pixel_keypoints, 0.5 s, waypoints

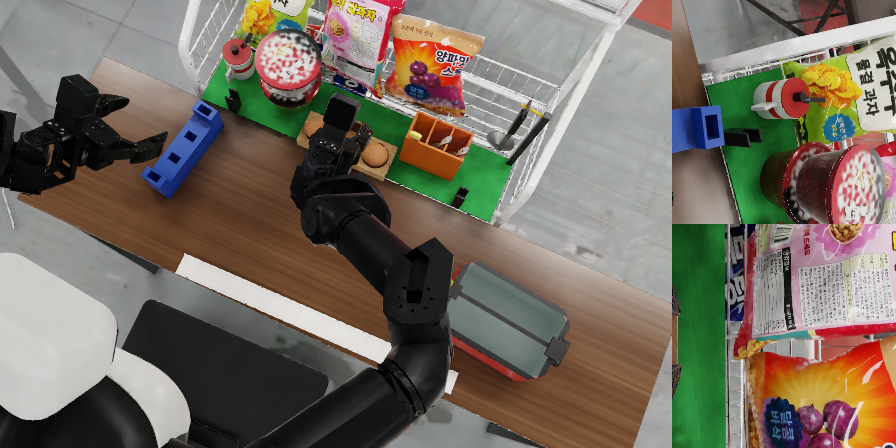R 35 -194 1222, 30 -50 82, 91 40 -9, 32. L -323 -190 1121, 46 -41 79, 78 61 -14, 92. Camera 1249, 0 -24 -97

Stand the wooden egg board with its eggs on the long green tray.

R501385502514344500523349502 L268370500343368500294311500
